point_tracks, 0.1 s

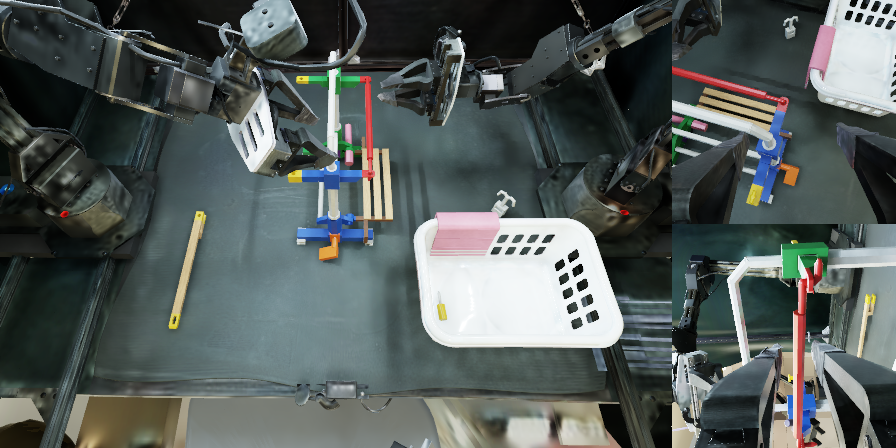R 82 -218 657, -100 2 2, 2 50 86, 18. L -20 -104 482, 75 10 66, 33 80 -49, 59. Camera 674, -2 -50 -87
0: (459.8, 88.9, 0.655)
1: (387.1, 81.5, 0.640)
2: (385.1, 99.8, 0.673)
10: (226.1, 109.2, 0.403)
11: (329.6, 161.5, 0.462)
12: (309.2, 115.4, 0.501)

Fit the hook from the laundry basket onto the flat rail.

0: (470.4, 93.3, 0.641)
1: (398.3, 90.8, 0.609)
2: (395.8, 121.6, 0.665)
10: (226.5, 109.4, 0.403)
11: (329.9, 161.9, 0.462)
12: (309.4, 115.4, 0.502)
